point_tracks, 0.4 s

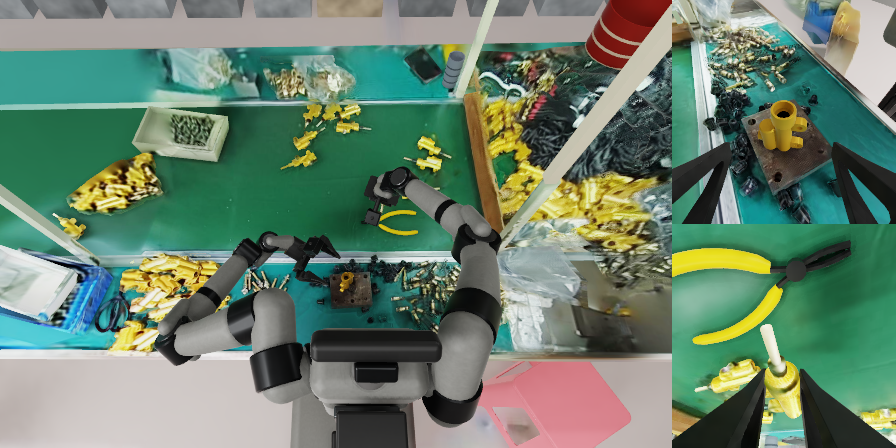R 152 -82 1310, 14 20 97, -92 -33 20, 27. L -15 127 1162, 83 52 19, -41 81 -42, 84. Camera 1196, -1 -46 -89
0: (383.0, 187.3, 1.193)
1: (391.2, 200.5, 1.305)
2: (377.2, 195.8, 1.315)
10: (294.1, 247.5, 1.140)
11: (322.6, 285.5, 1.140)
12: (338.1, 253.7, 1.184)

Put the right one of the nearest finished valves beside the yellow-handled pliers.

0: (362.3, 192.2, 1.199)
1: (365.8, 202.2, 1.316)
2: (359.5, 201.2, 1.318)
10: (297.8, 247.4, 1.147)
11: (324.7, 286.2, 1.146)
12: (341.4, 255.3, 1.189)
